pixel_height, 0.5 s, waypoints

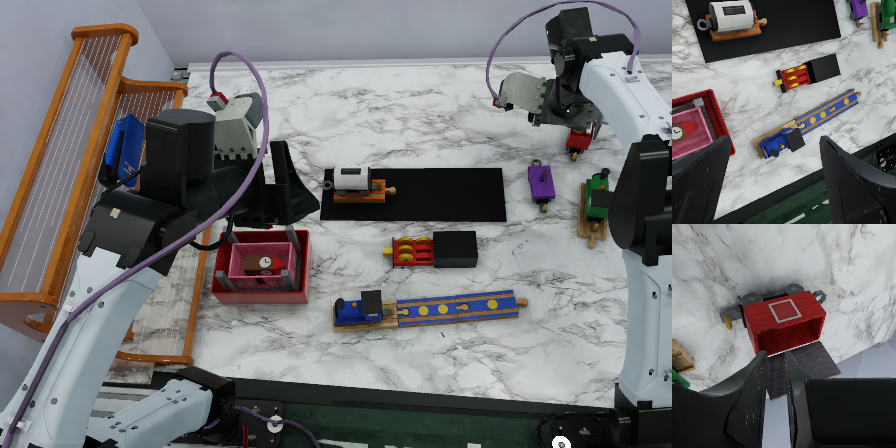R 346 786 634, 14 93 34, 26 -36 89, 15. L -133 605 391, 52 61 61, 86 -40 -33, 70. Camera 865, -10 86 50, 99 12 0

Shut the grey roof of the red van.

R621095150529557508489 L290201261500500500501
